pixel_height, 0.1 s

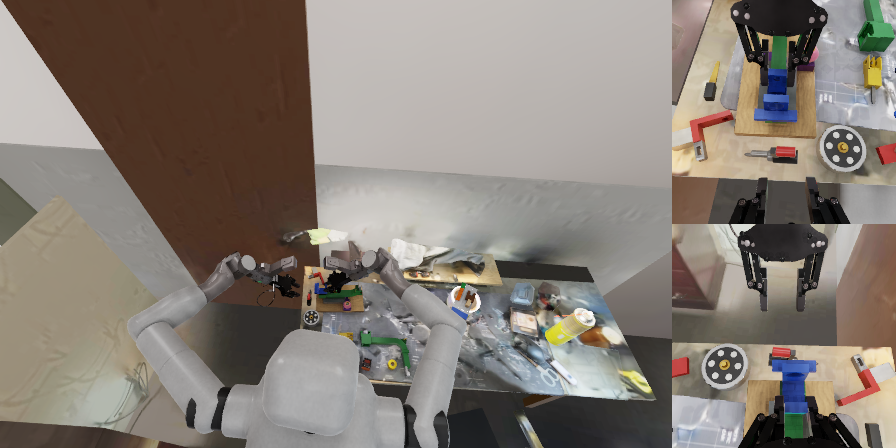R -15 1088 597, -69 72 -2, -3 0 100, 20. L -136 1087 582, 69 73 2, 6 -4 -100, 34. Camera 1193, 2 76 65, 100 -2 0

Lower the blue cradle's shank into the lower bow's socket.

R327288099500500500487 L297290105500500500501
